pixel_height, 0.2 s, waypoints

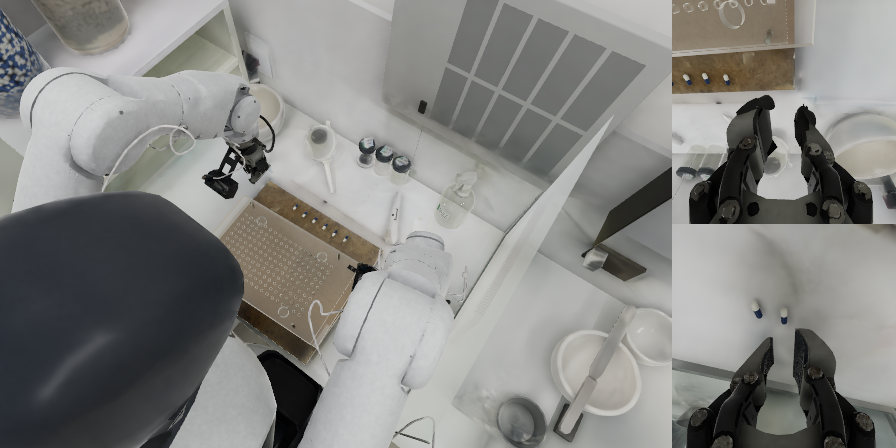R 163 960 247, 0 100 -1, 24 1 97, 18. L -200 860 531, 0 100 -1, -81 1 59, 19. Camera 999, 0 91 41, 100 0 0

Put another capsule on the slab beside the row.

R402296035500500500501 L255172139500500500501
